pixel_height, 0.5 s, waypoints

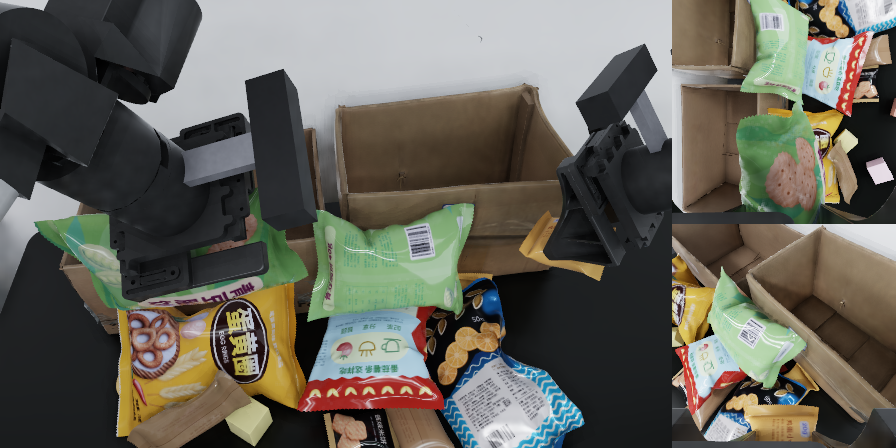R 208 424 369, -61 67 42, 61 5 79, 46. L -142 340 303, 23 87 43, 14 41 -90, 63. Camera 623, -3 73 68, 100 4 0

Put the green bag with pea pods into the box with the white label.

R538137265500560496496 L172139303506501498495
